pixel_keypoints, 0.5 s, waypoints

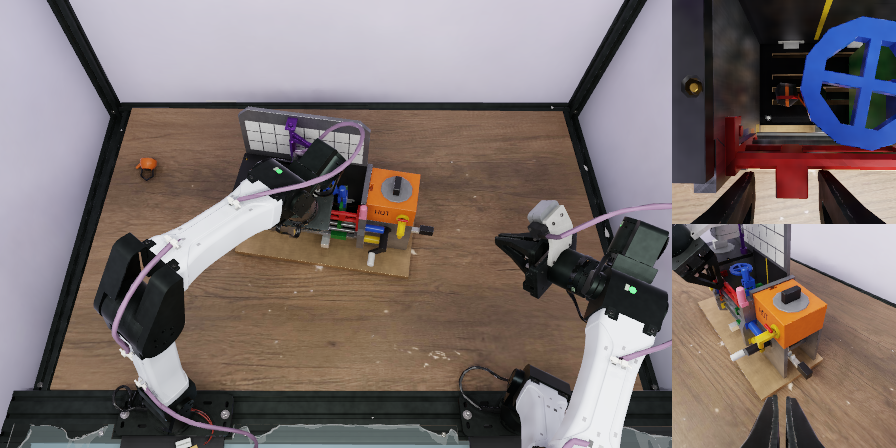R 267 28 815, -64 -37 67, 72 -60 35, 2. L -56 -19 974, 5 10 99, 99 14 -7, 32. Camera 979, 1 -51 -86

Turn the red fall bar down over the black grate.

R738576503663532500669522498 L464472499487488499457482500
